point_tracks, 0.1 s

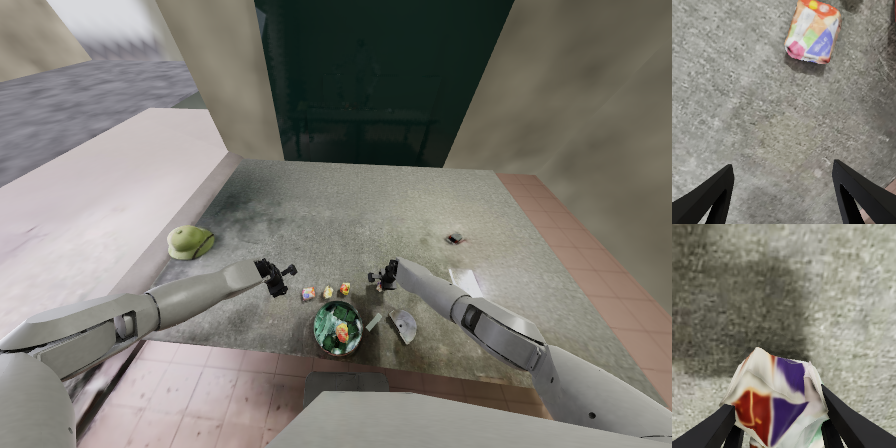R 252 328 1011, -14 64 76, -1 -77 64, 47. L -256 295 879, 12 58 80, 51 66 -56, 66. Base. Camera 1028, 0 -63 -77
0: (390.9, 275.5, 0.919)
1: (383.9, 291.3, 0.989)
2: (381.8, 279.0, 1.032)
10: (270.8, 278.0, 0.783)
11: (284.4, 295.0, 0.855)
12: (278.1, 279.5, 0.903)
base: (0.000, 0.000, 0.000)

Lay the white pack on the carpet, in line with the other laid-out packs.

0: (390.9, 276.0, 0.924)
1: (383.3, 287.8, 1.007)
2: (382.5, 283.0, 1.024)
10: (270.8, 278.0, 0.783)
11: (284.5, 295.1, 0.855)
12: (278.0, 279.4, 0.903)
